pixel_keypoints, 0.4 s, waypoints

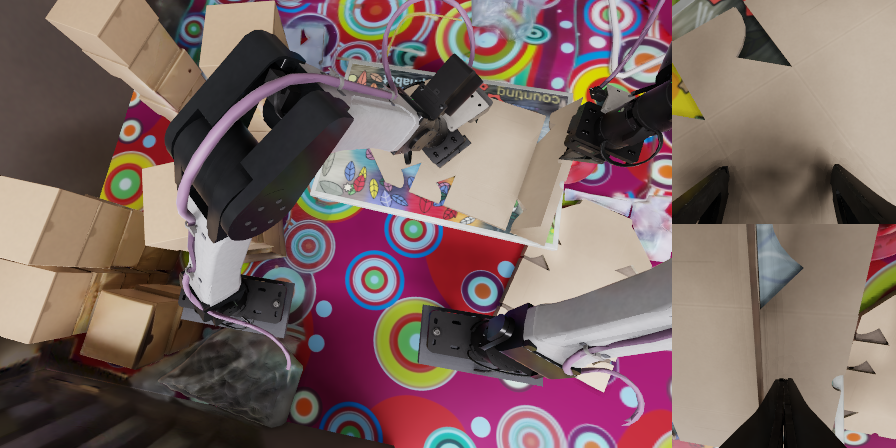R 417 -130 514, -4 13 99, 91 41 -2, 0. L 223 -181 578, 57 -15 81, 53 82 -22, 63. Camera 756, -8 -20 -98

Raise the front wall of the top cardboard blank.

R790337478715382484725389484 L587364510615399514591354513
